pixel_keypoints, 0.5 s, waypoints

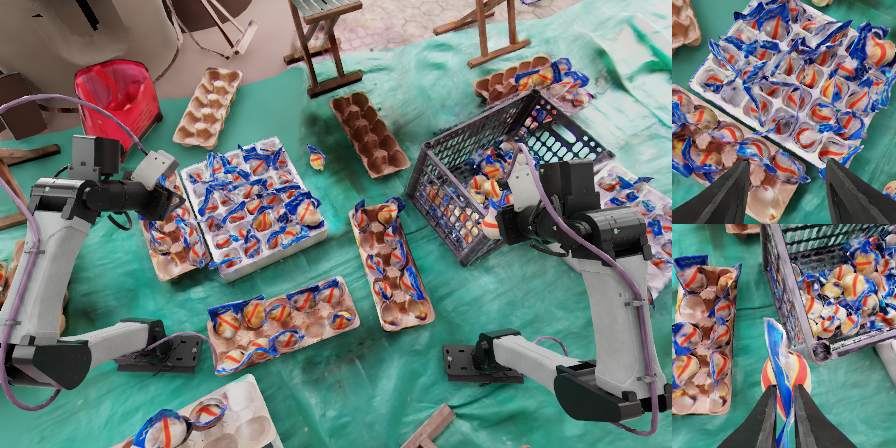R 337 -12 724, -9 -8 99, 96 -27 6, 10. L -360 -61 788, 30 -7 95, 85 47 -23, 46. Camera 966, 2 -47 -88

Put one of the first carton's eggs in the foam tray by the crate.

R778479521736473520748478513 L290458500349470499324447501
